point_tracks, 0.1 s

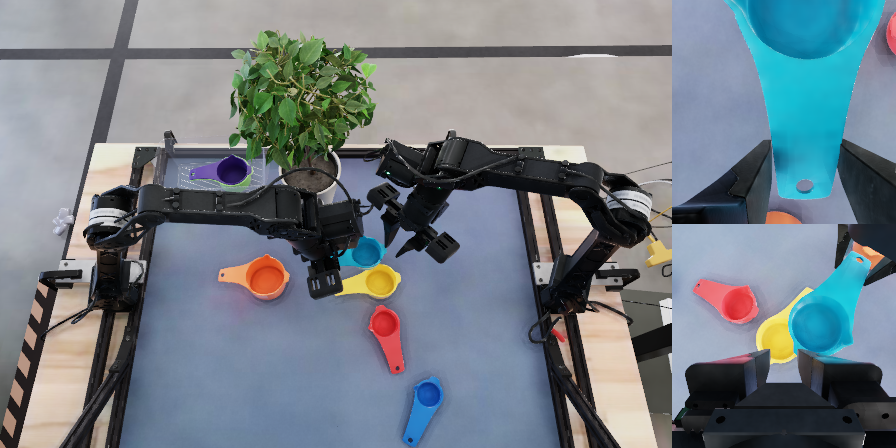R 111 46 938, -35 68 65, -70 -65 30, 24. L -15 70 959, 28 36 89, 21 88 -42, 32. Camera 1027, 1 -42 -91
0: (423.4, 204.0, 0.861)
1: (402.6, 255.9, 0.932)
2: (385.6, 240.5, 0.945)
10: (308.1, 239.4, 0.852)
11: (331.0, 272.1, 0.948)
12: (325.6, 247.8, 0.970)

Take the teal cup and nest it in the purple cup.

0: (424.8, 201.8, 0.858)
1: (405.2, 255.3, 0.928)
2: (385.3, 237.2, 0.943)
10: (305.9, 239.5, 0.850)
11: (327.3, 264.6, 0.952)
12: (325.1, 255.3, 0.961)
